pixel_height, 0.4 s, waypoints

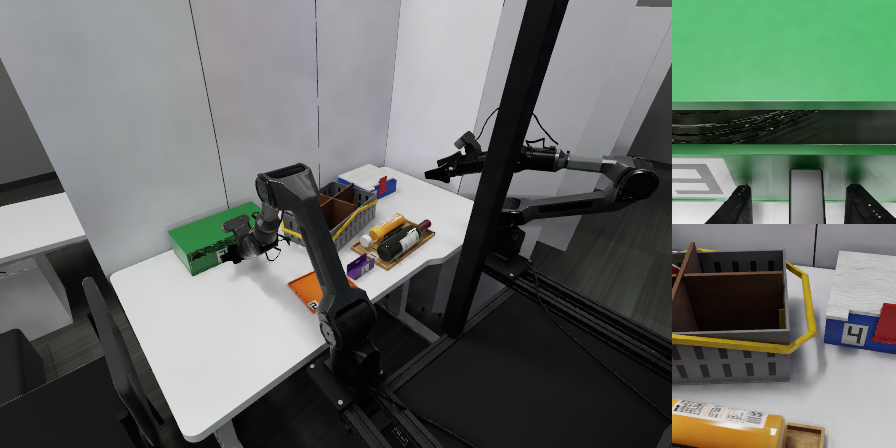R 301 414 945, -78 37 51, 55 2 83, 99. L -298 635 820, -52 62 58, 75 0 66, 36. Camera 662, 0 54 84, 100 0 0

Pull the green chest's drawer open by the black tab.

R436168248501499500501 L238252028501501500464
